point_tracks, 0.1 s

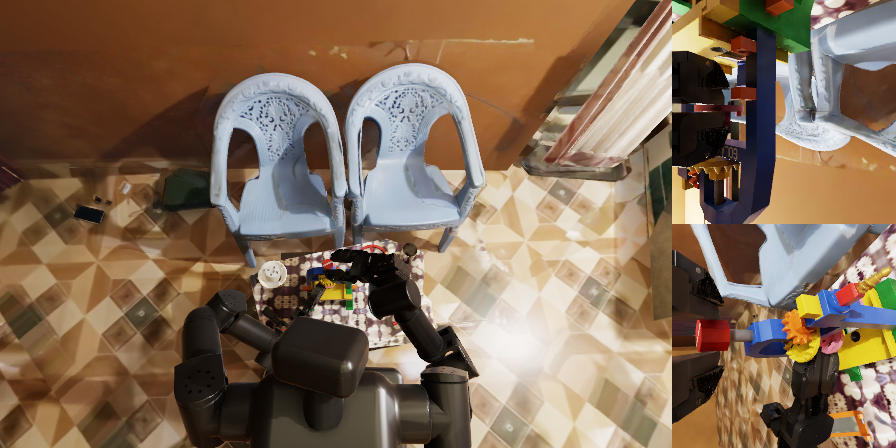R -17 133 1135, -72 6 69, -31 86 -40, 32. L -50 226 1288, 53 -76 37, 0 -44 -90, 7. Camera 1405, -1 -43 -90
0: (359.6, 266.6, 1.052)
1: (333.2, 258.4, 1.145)
2: (328.0, 273.2, 1.124)
10: (303.6, 314.9, 1.243)
11: (322.1, 285.3, 1.276)
12: (322.3, 287.4, 1.300)

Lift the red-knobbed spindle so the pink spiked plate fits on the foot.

0: (359.7, 266.9, 1.054)
1: (332.0, 262.9, 1.141)
2: (329.9, 268.6, 1.133)
10: (303.5, 314.8, 1.243)
11: (322.1, 285.6, 1.279)
12: (322.2, 287.2, 1.297)
